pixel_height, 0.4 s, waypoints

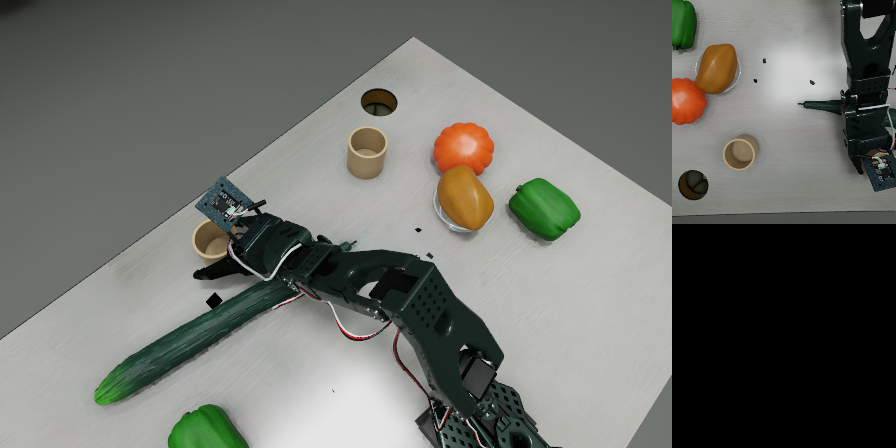R -133 514 247, -68 51 52, 59 -4 80, 76. Camera 553, 2 89 45, 100 -2 0

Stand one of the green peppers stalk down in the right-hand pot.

R231233075499499500501
